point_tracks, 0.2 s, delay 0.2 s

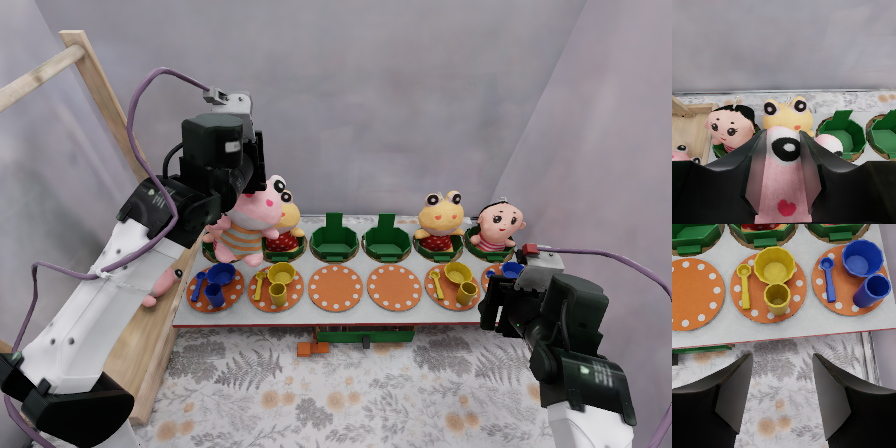R 312 157 637, 5 -25 97, 100 7 -3, 54. L -161 -107 624, 0 -51 86, 100 2 1, 30. Camera 810, 3 -70 -71
0: (531.0, 343.6, 0.521)
1: (479.1, 304.5, 0.638)
2: (518.0, 307.4, 0.635)
10: (233.2, 195.1, 0.520)
11: (263.4, 167.4, 0.624)
12: (236.7, 166.9, 0.623)

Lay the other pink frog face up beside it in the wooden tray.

0: (531.0, 343.6, 0.521)
1: (479.2, 304.5, 0.638)
2: (518.1, 307.5, 0.635)
10: (186.7, 209.2, 0.522)
11: (215.5, 191.5, 0.636)
12: (204.9, 189.3, 0.633)
